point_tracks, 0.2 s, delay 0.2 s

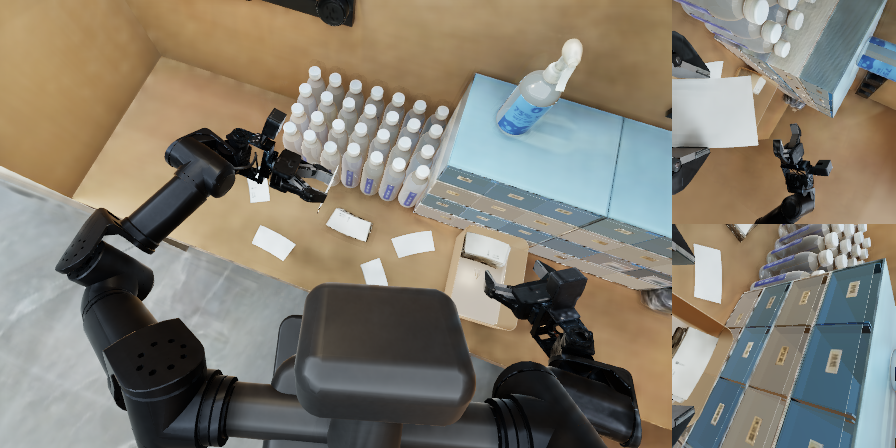R 379 91 749, -15 -62 77, 98 -18 4, 107. L -23 -82 768, 92 37 10, -21 70 -68, 60. Camera 962, 0 -28 -96
0: (540.1, 309.0, 0.657)
1: (479.4, 270.2, 0.747)
2: (534.3, 259.5, 0.752)
10: (276.0, 167.2, 0.756)
11: (321.4, 199.4, 0.741)
12: (329.6, 177.1, 0.795)

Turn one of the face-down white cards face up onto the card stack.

10: (300.3, 159.1, 0.749)
11: (342.8, 192.5, 0.715)
12: (355.5, 170.8, 0.759)
